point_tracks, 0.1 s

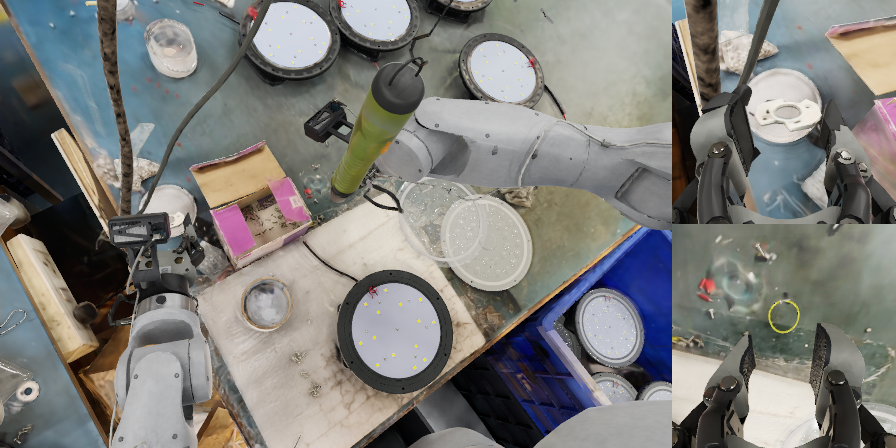R 23 -92 797, -39 9 92, 65 -68 34, 44. L -263 -1 671, -24 -75 61, 97 -12 23, 48. Camera 748, 19 -28 -94
0: (378.9, 160.2, 0.687)
1: (337.0, 185.9, 0.786)
2: (358.9, 164.1, 0.808)
10: (168.5, 288.2, 0.598)
11: (191.0, 220.9, 0.679)
12: (145.3, 226.2, 0.663)

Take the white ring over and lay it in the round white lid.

0: (379.0, 160.2, 0.687)
1: (337.4, 185.7, 0.786)
2: (358.7, 164.4, 0.807)
10: (168.3, 289.1, 0.604)
11: (186.9, 222.7, 0.685)
12: (145.0, 228.5, 0.670)
